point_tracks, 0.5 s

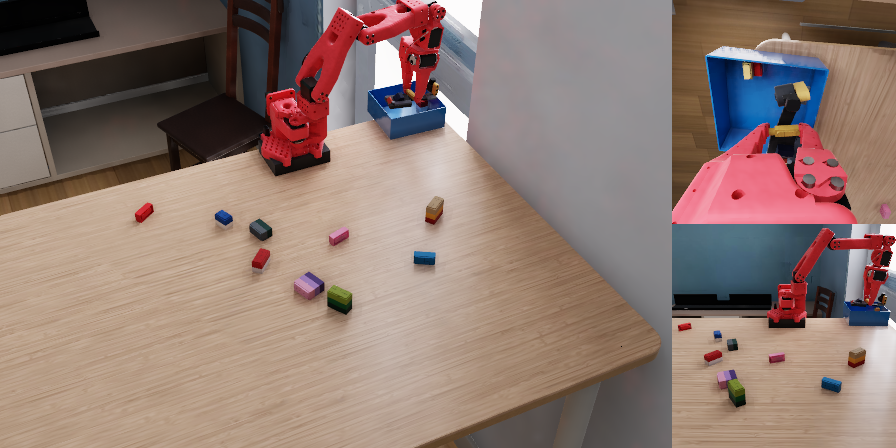R 134 -230 1500, -12 81 57, 48 56 -68, 26. Camera 857, 0 -77 -64
0: (425.4, 26.8, 1.431)
1: (405.7, 85.8, 1.515)
2: (420.0, 97.7, 1.484)

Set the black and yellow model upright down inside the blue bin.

0: (423.9, 49.7, 1.459)
1: (408.3, 109.8, 1.535)
2: (414.4, 115.0, 1.521)
